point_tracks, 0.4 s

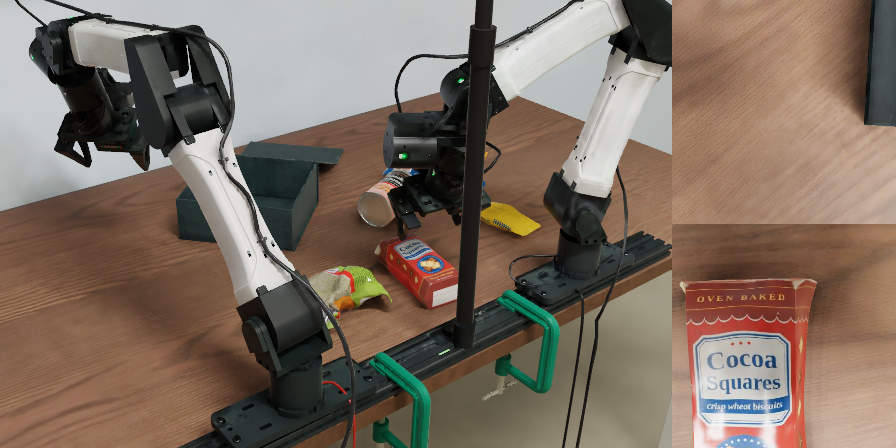R 141 1 1235, -15 61 78, 90 -25 36, 91. L -345 -101 1293, 7 56 83, 99 6 -13, 91. Camera 696, 0 -87 -49
0: (450.6, 171.9, 1.141)
1: (397.7, 233.8, 1.215)
2: (461.2, 215.5, 1.255)
10: (91.6, 107.7, 1.194)
11: (149.9, 161.2, 1.286)
12: (82.2, 157.8, 1.300)

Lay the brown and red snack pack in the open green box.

0: (445.6, 174.1, 1.133)
1: (392.8, 238.2, 1.203)
2: (457.7, 221.7, 1.243)
10: (88.8, 99.6, 1.215)
11: (146.5, 156.2, 1.301)
12: (81.5, 150.6, 1.321)
